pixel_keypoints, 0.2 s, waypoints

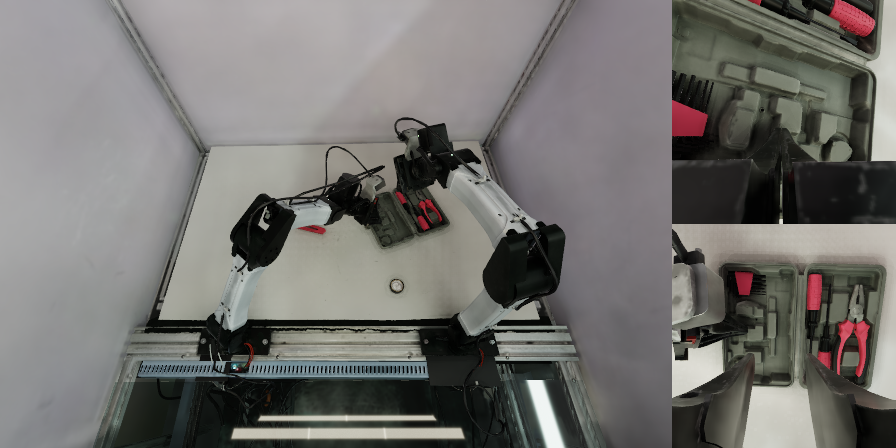R 203 -115 841, -23 -10 97, 93 -32 19, 42. L 143 -15 959, 84 6 54, 46 47 -76, 0. Camera 851, -3 -51 -86

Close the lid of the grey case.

R590443531564447532579439525 L511497510540505516537501515
